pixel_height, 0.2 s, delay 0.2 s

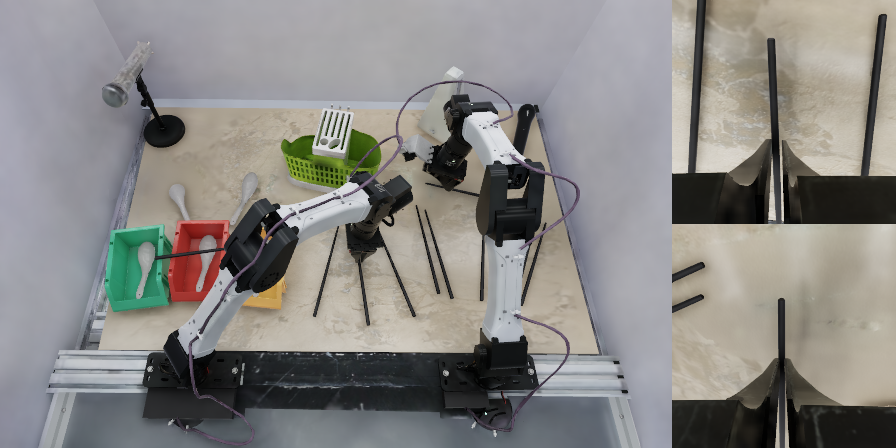R 288 936 609, -19 98 -1, 24 6 97, 5. L 58 943 416, -8 99 13, 99 7 10, 5. Camera 975, 0 88 47, 100 0 0

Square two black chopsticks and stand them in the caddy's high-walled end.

R441166130514508525495 L365225129532517481495
